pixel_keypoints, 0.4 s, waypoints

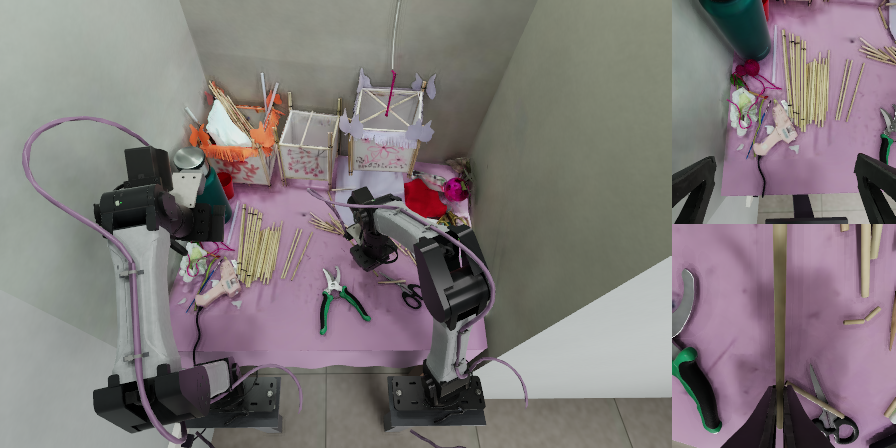R 92 108 966, 0 55 83, 83 -46 31, 4. L -276 3 732, -2 9 100, 100 2 2, 90. Camera 932, 1 -53 -85

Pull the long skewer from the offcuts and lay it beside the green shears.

R486541473483576479489576472
